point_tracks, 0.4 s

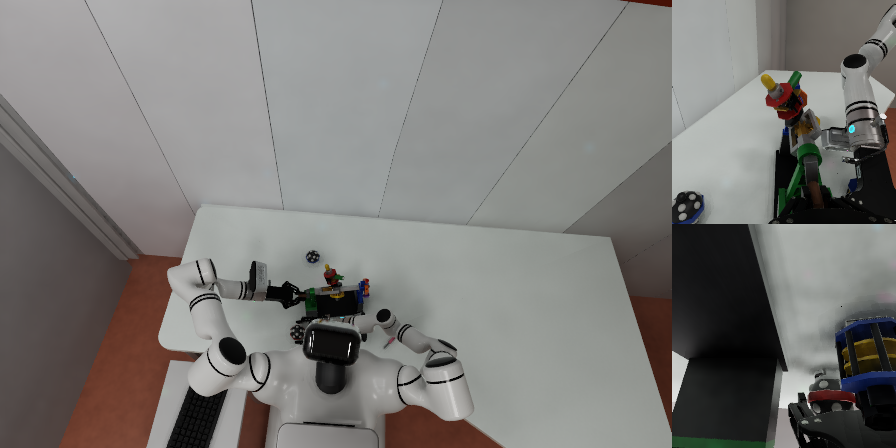R -124 372 1386, -88 22 43, 0 90 -45, 62. L -115 244 1358, 85 18 49, 11 86 -51, 12. Camera 1423, 3 -51 -86
0: (330.2, 328.4, 1.334)
1: (300.3, 320.2, 1.404)
2: (299.4, 344.3, 1.368)
10: (268.6, 293.2, 1.300)
11: (302.2, 301.0, 1.350)
12: (301.5, 291.9, 1.367)

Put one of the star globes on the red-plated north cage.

0: (329.4, 328.0, 1.335)
1: (299.2, 327.7, 1.392)
2: (298.9, 336.1, 1.380)
10: (268.6, 293.2, 1.300)
11: (302.1, 299.2, 1.353)
12: (301.6, 293.6, 1.364)
